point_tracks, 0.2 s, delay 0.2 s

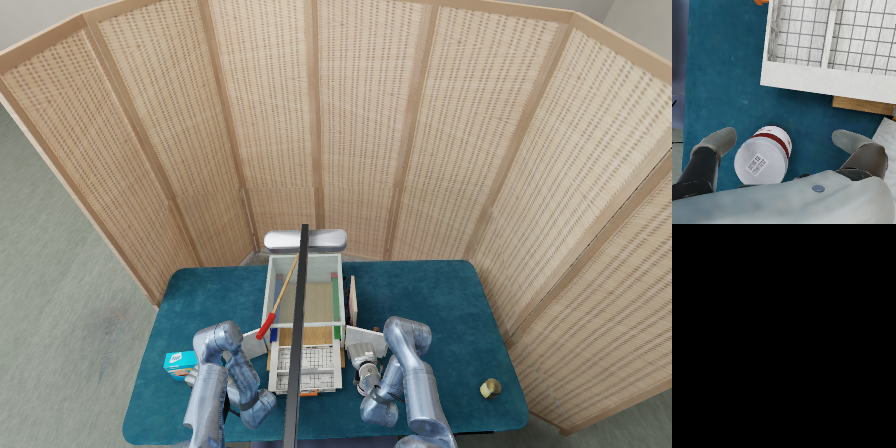R 60 488 1141, -16 78 60, -18 -62 76, 79, tips 7 84 133, 1 150 144, -13 85 74, -31 81 76, -47 82 64. L -389 491 1088, -2 52 85, -87 -43 24, 89, tips -13 70 135, -3 148 149, 13 71 73, 29 75 69, 47 77 66. Camera 1283, 1 -69 -73
0: (361.1, 348.9, 1.069)
1: (357.1, 383.5, 1.103)
2: (350.6, 355.5, 1.179)
3: (0.007, 0.084, 0.133)
4: (0.001, 0.150, 0.144)
5: (-0.013, 0.085, 0.074)
6: (-0.031, 0.081, 0.076)
7: (-0.047, 0.082, 0.064)
10: (203.0, 371.5, 0.986)
11: (201.7, 368.0, 1.102)
12: (228.3, 386.4, 1.075)
13: (-0.013, 0.070, 0.135)
14: (-0.003, 0.148, 0.149)
15: (0.013, 0.071, 0.073)
16: (0.029, 0.075, 0.069)
17: (0.047, 0.077, 0.066)

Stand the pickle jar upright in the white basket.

0: (378.4, 352.9, 1.062)
1: (377.7, 386.4, 1.101)
2: (369.1, 358.7, 1.174)
10: (203.0, 371.5, 0.986)
11: (201.1, 367.6, 1.102)
12: (228.9, 386.9, 1.074)
14: (-0.002, 0.148, 0.149)
